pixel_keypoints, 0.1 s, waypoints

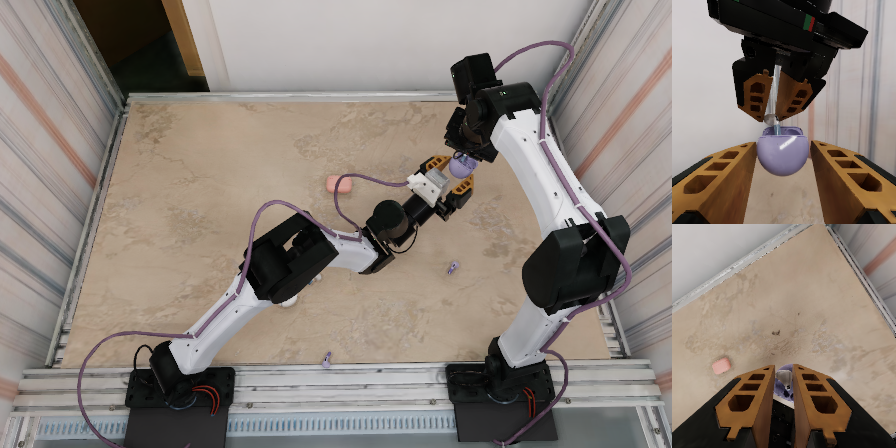R 256 -153 912, 14 5 99, 88 46 -15, 15. L 240 -107 928, 71 -70 1, 66 66 -37, 49. Camera 950, 1 -50 -87

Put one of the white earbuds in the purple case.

R642357487627371488640381490 L578483499626426509616414492
